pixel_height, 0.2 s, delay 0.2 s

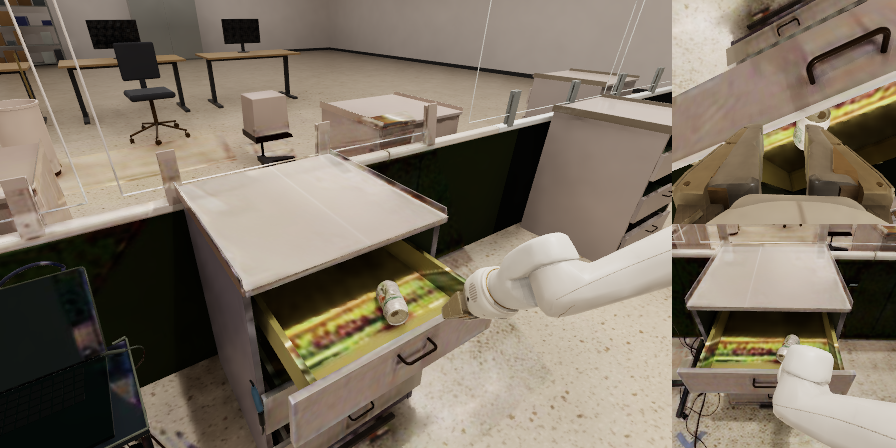R 258 551 578, -30 82 48, -95 -23 -20, 33. Camera 1244, 0 50 86, 100 0 0

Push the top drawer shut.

R465328661501500500499
